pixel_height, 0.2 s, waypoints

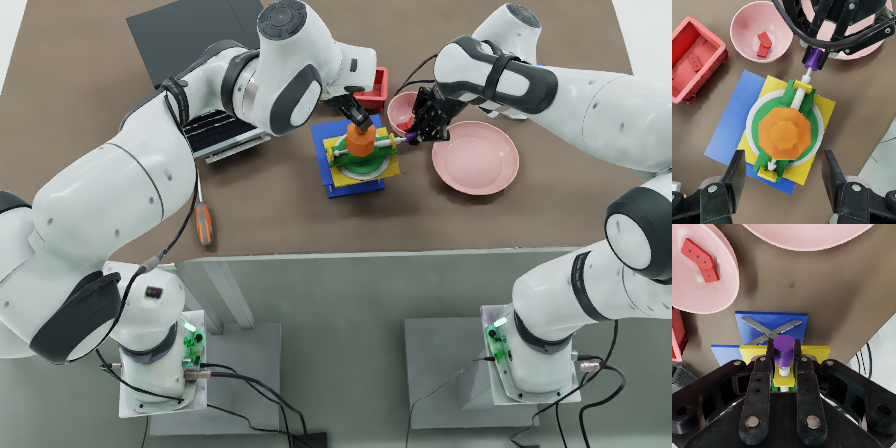R 157 1031 687, -44 90 -9, 22 1 -97, 20. L 27 900 650, 31 93 22, 58 0 -81, 58. Camera 1165, -1 91 42, 100 1 0

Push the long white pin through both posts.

R406138133499499500480 L354114265500500500499
